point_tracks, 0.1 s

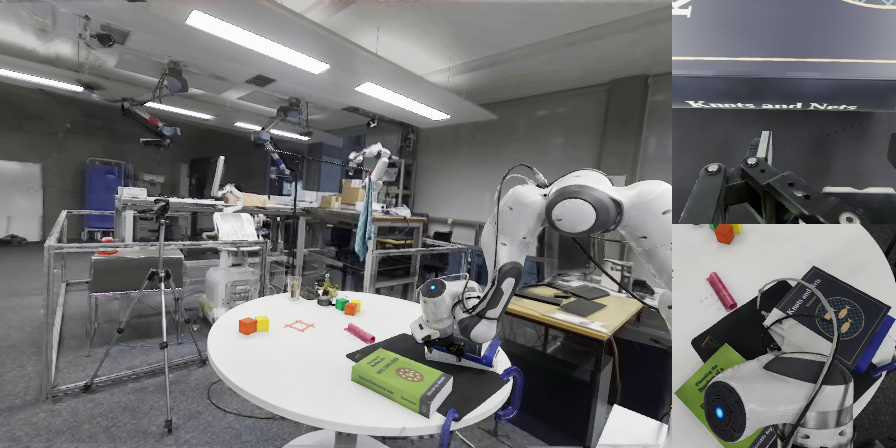R 367 446 1097, 28 78 56, 82 11 -56, 87. Camera 549, 8 -99 -7
0: (441.1, 334.9, 1.030)
1: (429.0, 350.6, 1.127)
2: (461.0, 361.3, 1.067)

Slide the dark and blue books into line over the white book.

0: (442.0, 334.5, 1.028)
1: (429.8, 350.4, 1.125)
2: (462.1, 361.0, 1.064)
